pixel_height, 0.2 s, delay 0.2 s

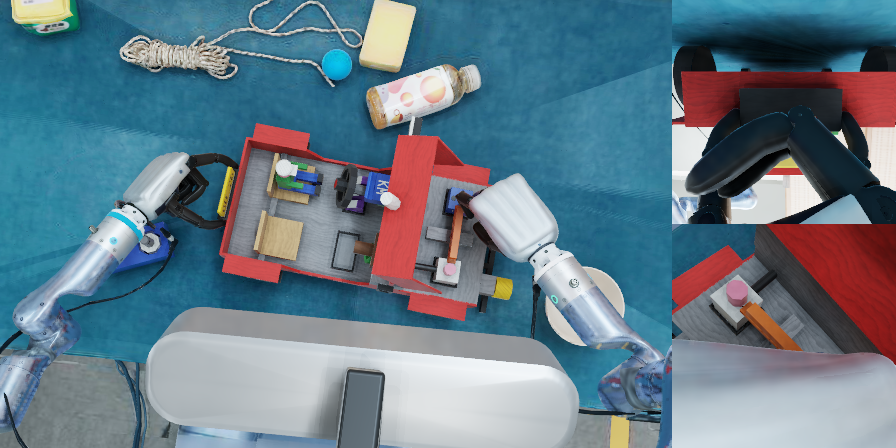R 195 989 175, -54 84 -9, -53 -26 81, 9, tips -27 101 104, -49 109 129, -53 87 95, -55 85 65, -70 83 53. L -169 1039 219, 95 26 -19, 20 0 98, 81, tips 28 86 132, 44 151 140, 38 76 82, 48 74 63, 62 70 51. Camera 1112, 0 99 17, 100 0 0

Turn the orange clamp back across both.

R478218139500501500501t500500500i500501500 L224198072500500500455t500499501i500499500
